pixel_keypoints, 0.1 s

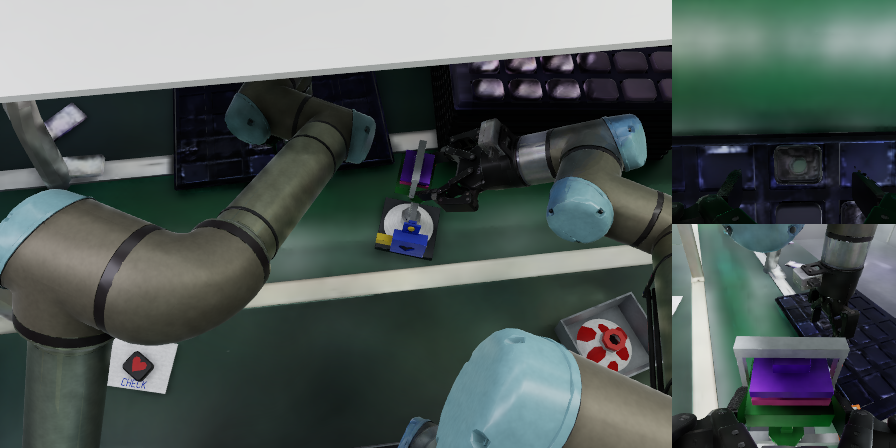R 153 -79 933, -76 9 65, 24 -89 39, 67. L -79 -155 1142, 0 43 90, -99 11 -6, 88. Camera 1024, 0 -43 -90

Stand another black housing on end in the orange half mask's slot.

R659420511589465511597407507 L458335500
